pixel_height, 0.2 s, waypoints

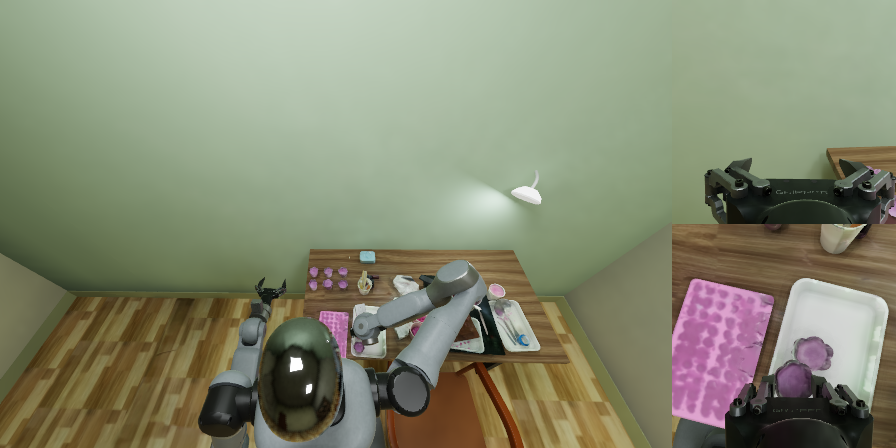R 72 1212 390, -3 97 24, 99 -1 14, 41. L -327 1121 623, 8 29 95, 100 1 -9, 102. Camera 1289, -2 76 65, 100 3 0

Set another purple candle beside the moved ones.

R352320108503492502484
